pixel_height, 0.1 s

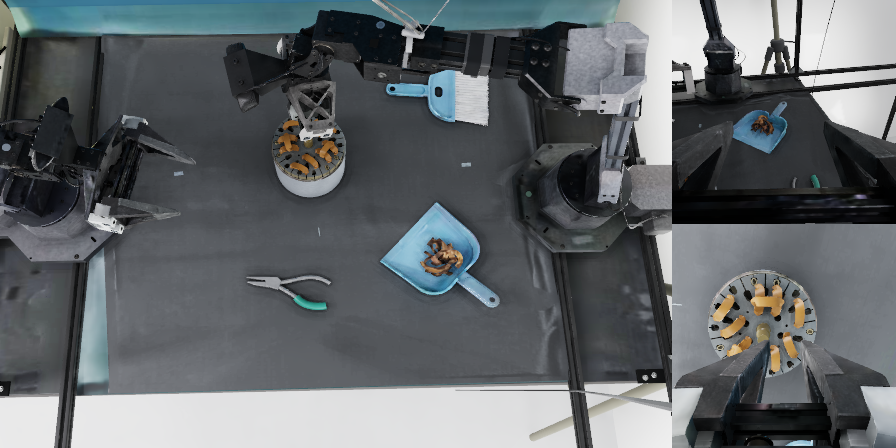R -55 793 418, -25 97 2, -25 -9 96, 22. L -202 697 254, 98 3 -19, -19 -1 -98, 67. Camera 993, 1 96 28, 100 -1 0

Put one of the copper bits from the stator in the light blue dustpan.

R291105186495494483498 L179185296500500500500
